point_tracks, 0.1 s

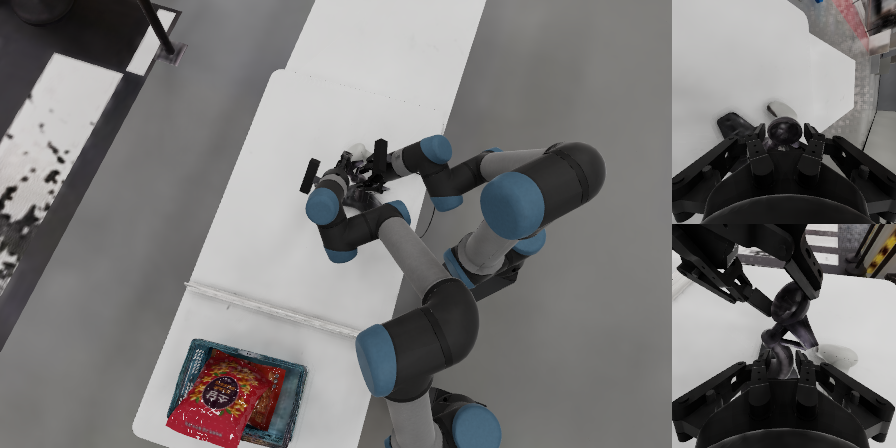R 76 -135 1434, -64 19 75, 9 -94 32, 38. L 20 -159 1374, 19 -43 88, 33 -82 -47, 59. Camera 1425, 0 -29 -96
0: (391.0, 167.1, 1.345)
1: (360.8, 187.4, 1.425)
2: (362.3, 169.4, 1.443)
10: (335.1, 182.9, 1.268)
11: (347.9, 155.5, 1.355)
12: (338.4, 180.0, 1.392)

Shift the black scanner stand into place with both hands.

0: (392.0, 166.3, 1.341)
1: (361.5, 191.1, 1.417)
2: (363.7, 164.4, 1.444)
10: (334.8, 183.3, 1.265)
11: (349.4, 151.8, 1.347)
12: (336.8, 184.3, 1.396)
